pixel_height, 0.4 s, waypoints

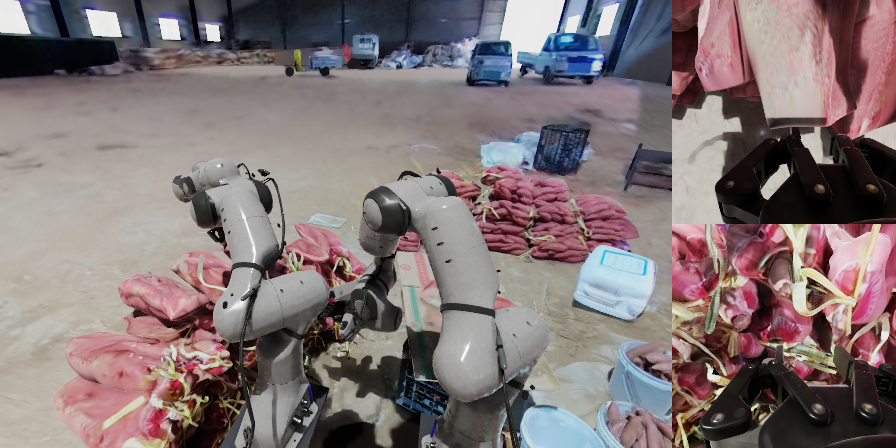R -87 820 948, -80 31 51, 59 31 74, 63. L -435 705 1191, 27 93 -26, -62 -4 -79, 32. Camera 883, 0 45 89, 100 0 0

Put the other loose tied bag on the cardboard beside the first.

R312308058501500500501 L244249184495500489501
